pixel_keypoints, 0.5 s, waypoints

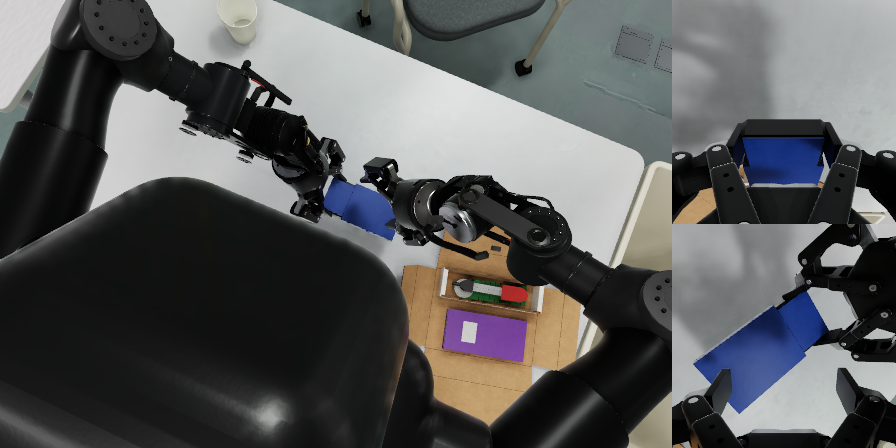R 69 -39 894, -40 -8 91, -48 -83 -28, 87. L -4 -50 959, 36 30 89, 39 -91 15, 65. Camera 1047, 0 -16 -99

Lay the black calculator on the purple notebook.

R556463520525520502541428549 L471420500505433499490484501
